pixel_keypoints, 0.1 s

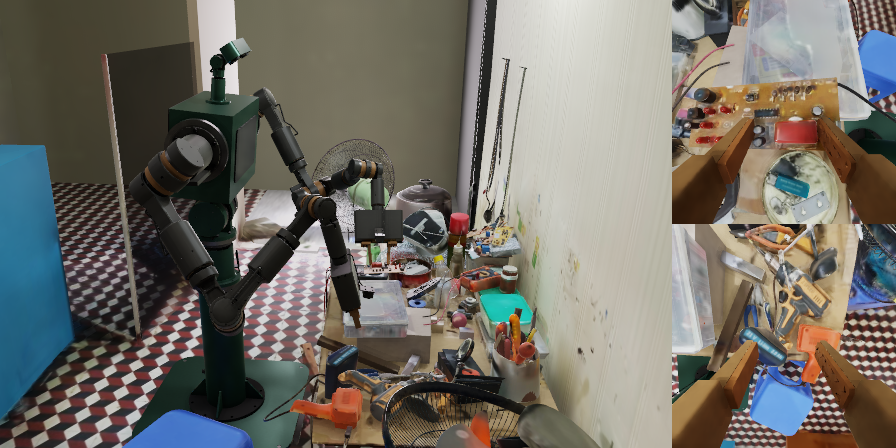R 48 219 1507, 26 91 33, 2 34 -94, 39. L 126 107 1879, 1 96 -28, -100 0 -1, 43. Camera 939, 0 -94 -34

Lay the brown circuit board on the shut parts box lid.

R508572500520630502521650498 L538505478530565478548564478
